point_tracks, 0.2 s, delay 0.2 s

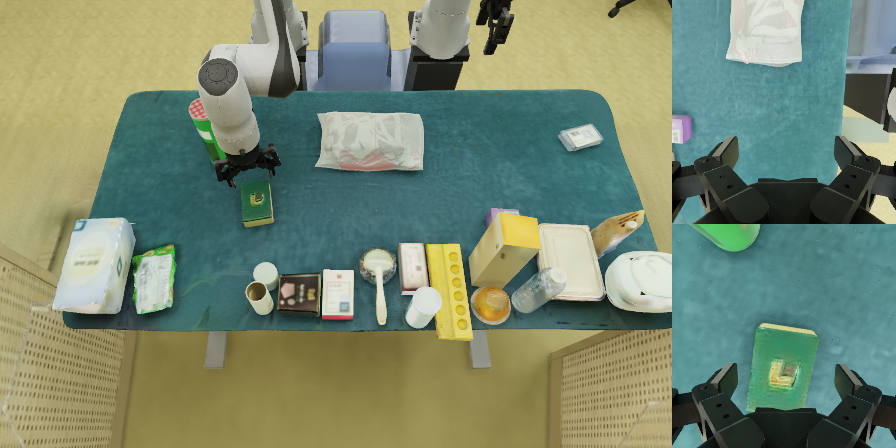R -201 -108 1032, 1 45 89, 95 -27 13, 85. L 318 -400 918, -2 46 89, -2 -89 46, 85. Camera 957, 0 -45 -89
0: (242.2, 148.6, 0.925)
1: (230.7, 184.7, 1.025)
2: (273.5, 173.3, 1.039)
10: (505.4, -17.6, 0.812)
11: (480.6, 20.0, 0.943)
12: (489.4, 53.7, 0.894)

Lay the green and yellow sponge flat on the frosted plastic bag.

0: (242.8, 158.7, 0.932)
1: (230.7, 191.9, 1.034)
2: (273.9, 183.4, 1.045)
